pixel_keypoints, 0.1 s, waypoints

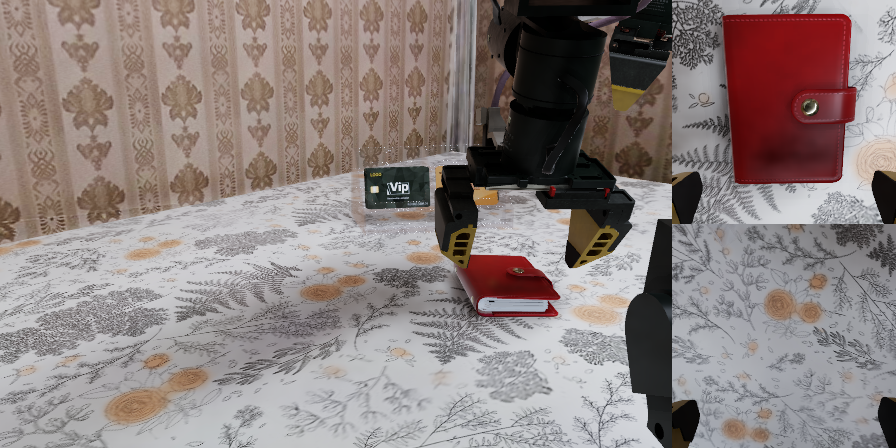R 366 -163 706, -17 91 37, 45 -26 85, 94. L 162 25 491, 0 86 51, 100 1 -1, 93. Camera 228, 0 -95 -30

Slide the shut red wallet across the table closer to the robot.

R823159497786314499787305499 L700408539739587535612586534
